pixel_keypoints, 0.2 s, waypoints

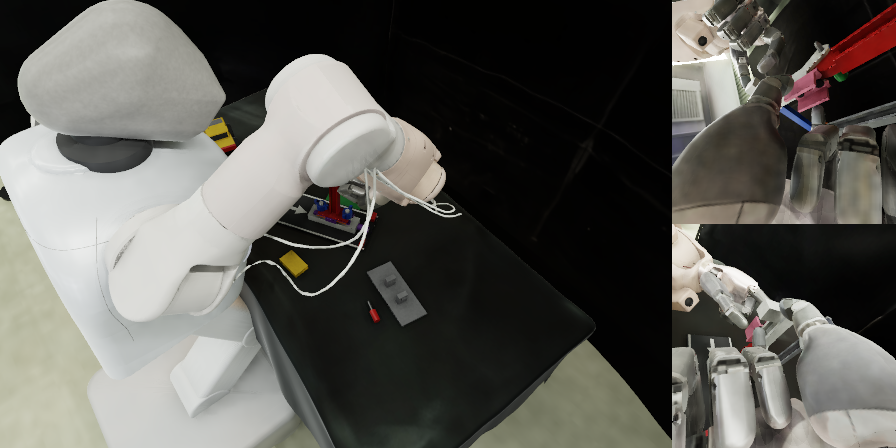R 3 -138 948, -80 -46 38, 3 -66 -75, 34, tips -47 -75 200, -44 -117 198, -22 -78 97, -3 -80 91, 16 -85 80. L -35 -140 1038, 95 24 -19, 30 -75 59, 39, tips -46 73 197, -44 121 197, -25 78 97, -3 80 93, 15 86 83. Camera 950, -1 -61 -79

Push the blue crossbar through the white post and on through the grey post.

R549439500501419503502385498t501499500i500501500 L435392503487393504477422501t500501500i500499500m500500500
